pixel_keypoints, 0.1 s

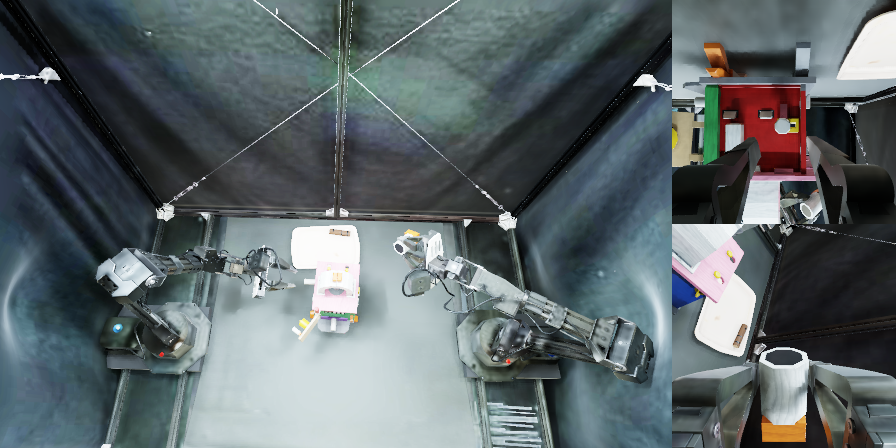R 173 57 1055, -70 -30 65, -13 -84 -53, 36. L -129 161 1192, 93 24 29, 9 -89 44, 36. Camera 1254, 2 -44 -90

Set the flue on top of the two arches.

R596562503553544482554534501 L417568500458569498456592502
